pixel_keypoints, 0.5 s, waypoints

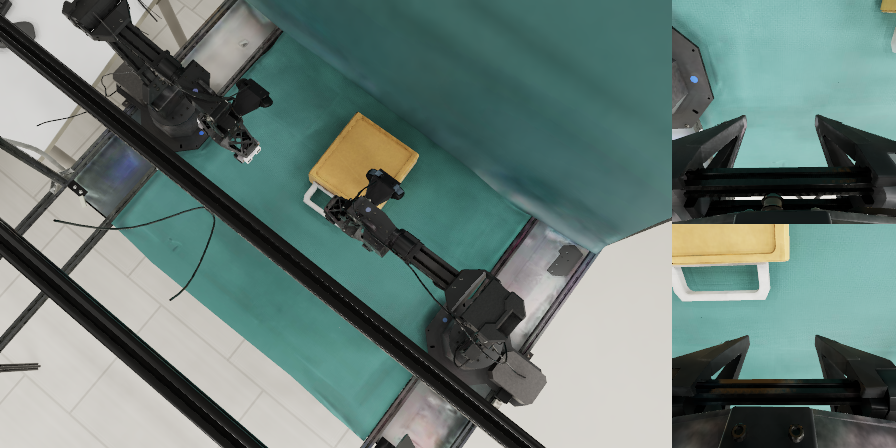R 43 15 1381, -1 21 98, 79 60 -11, 65. L -242 -184 1400, 0 22 98, 77 63 -14, 65. Camera 1509, 0 -21 -98

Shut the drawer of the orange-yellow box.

R527510495510509496541545494 L389356500413402499384367500
